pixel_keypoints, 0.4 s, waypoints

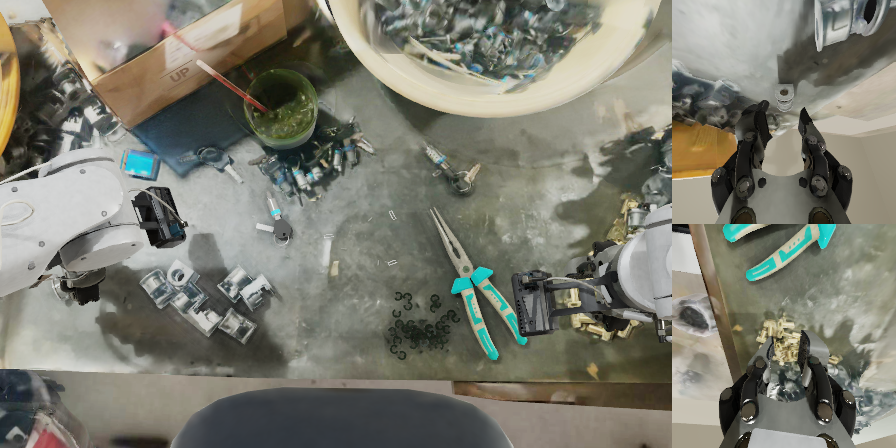R 294 80 1090, -14 19 97, -11 -98 18, 33. L -308 60 1093, -32 29 90, 36 92 -17, 37. Camera 1144, 0 -17 -98

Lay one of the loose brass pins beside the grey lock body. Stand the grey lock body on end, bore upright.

R793581505751632505745571504 L242539502243611502229549502
